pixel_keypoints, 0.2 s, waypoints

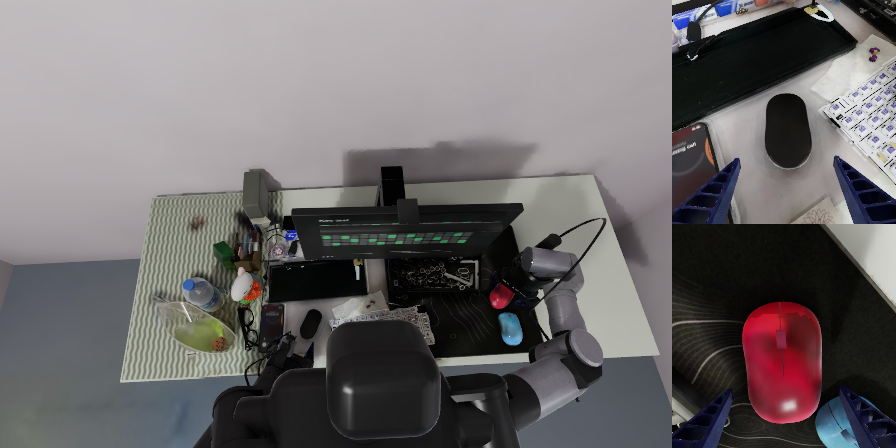R 557 229 1233, 2 40 92, 74 61 -28, 85. L -108 351 1142, 34 -45 82, 91 37 -18, 76. Camera 1268, -2 -40 -92

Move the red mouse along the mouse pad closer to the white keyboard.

R681591511654590509679618511 L447717500480682499450661501
